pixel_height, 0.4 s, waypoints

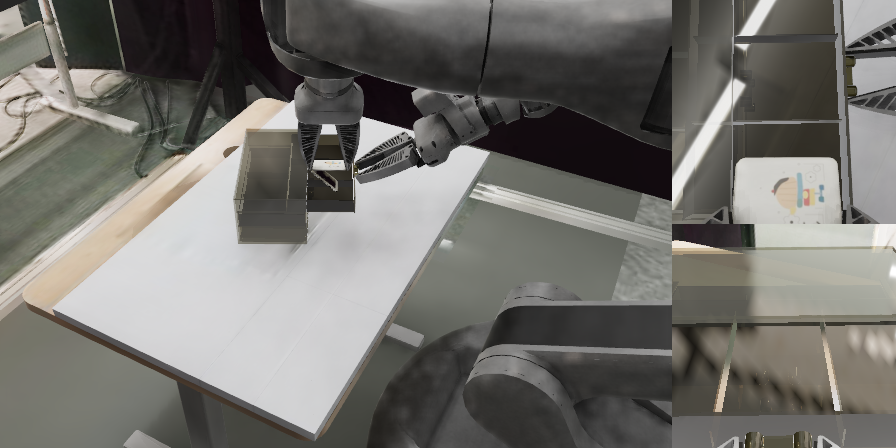R 61 724 1028, -85 53 -1, -1 0 100, 34. L -5 631 923, 0 97 24, 100 0 0, 53. Camera 811, 1 64 77, 100 -1 0

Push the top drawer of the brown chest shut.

R364170086500500500494 L333169145489499499495
